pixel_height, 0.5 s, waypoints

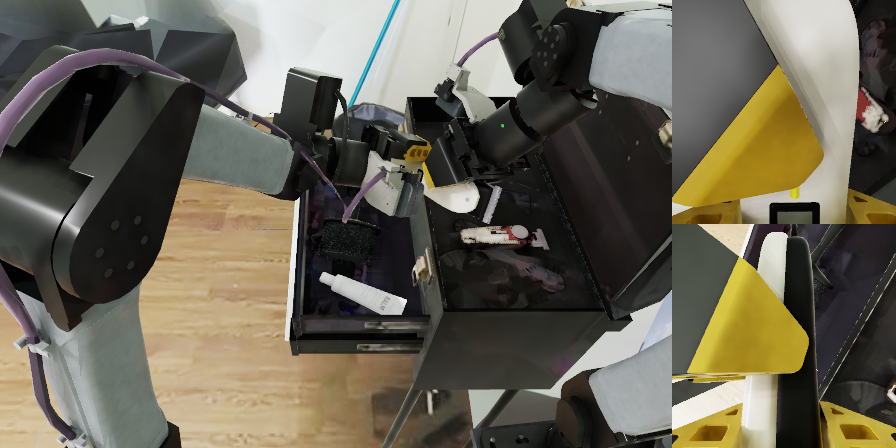R 137 408 398, -50 85 15, 81 41 42, 28. L 115 420 420, 94 31 13, -22 85 -48, 38. Camera 563, 0 78 62, 100 0 0

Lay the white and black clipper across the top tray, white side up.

R442180154498500500521 L422175143500500500489
